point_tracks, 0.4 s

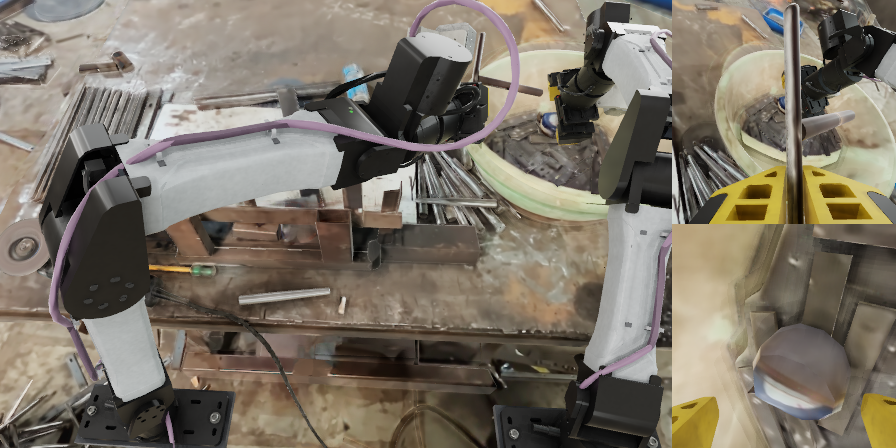R 432 -209 916, 5 20 98, 7 98 -21, 75. L 177 -164 622, 62 -40 68, 77 15 -62, 7. Camera 712, -3 -58 -82
0: (588.3, 85.8, 0.799)
1: (554.9, 93.4, 0.926)
2: (563.2, 139.1, 0.906)
10: (426.3, 122.8, 0.541)
11: (480.9, 99.5, 0.614)
12: (461.1, 99.8, 0.631)

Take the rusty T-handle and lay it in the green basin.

0: (619.9, 65.2, 0.680)
1: (576.3, 67.2, 0.801)
2: (580.3, 117.6, 0.797)
10: (426.2, 123.1, 0.541)
11: (478.0, 99.7, 0.616)
12: (463.6, 99.9, 0.628)
